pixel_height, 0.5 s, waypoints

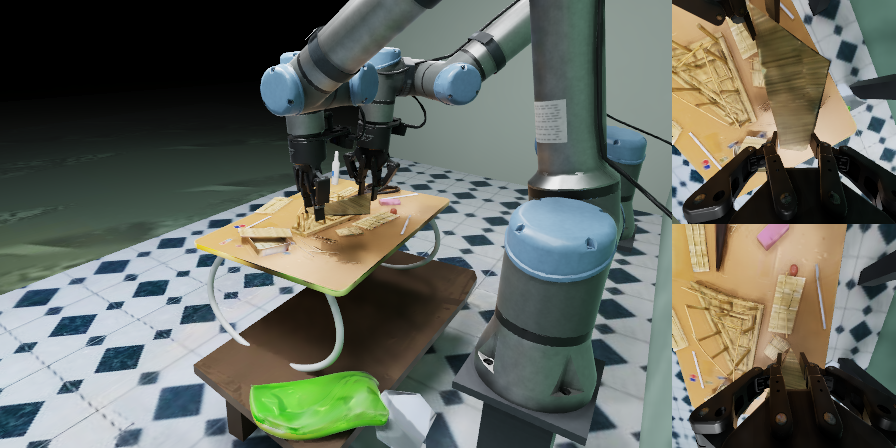R 73 339 994, -7 100 1, 86 7 -51, 29. L -48 345 890, 7 100 1, 44 -2 -90, 49. Camera 441, 0 39 92, 100 0 0

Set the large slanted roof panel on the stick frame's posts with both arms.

R359190102498485498471 L313210096498486497459
